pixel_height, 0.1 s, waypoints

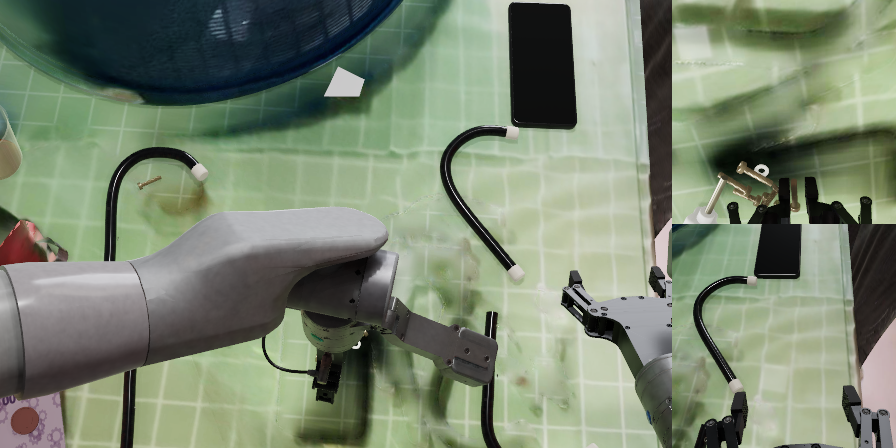R 267 850 298, -6 58 81, 100 2 6, 70. L -1 951 250, 0 100 0, -22 0 -98, 11. Camera 965, 0 92 39, 100 0 0

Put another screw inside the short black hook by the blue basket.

L334362009500500500499
